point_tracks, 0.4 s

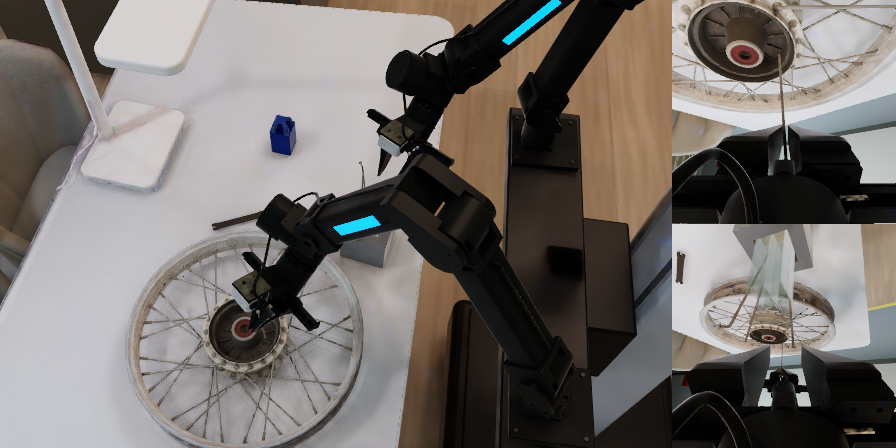R 93 -86 1206, -45 81 37, 78 56 -28, 26. L -130 162 1112, -55 77 33, 65 64 -41, 1. Camera 1218, 0 -53 -85
0: (422.8, 115.3, 1.162)
1: (378.3, 167.9, 1.212)
2: (399.3, 181.9, 1.200)
10: (294.8, 268.8, 1.073)
11: (259.6, 328.8, 1.108)
12: (251.9, 319.7, 1.117)

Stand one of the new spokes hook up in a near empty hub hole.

0: (420.9, 122.6, 1.172)
1: (377.3, 174.8, 1.223)
2: (398.2, 188.6, 1.209)
10: (295.0, 270.1, 1.073)
11: (259.8, 330.4, 1.107)
12: (252.3, 321.9, 1.116)
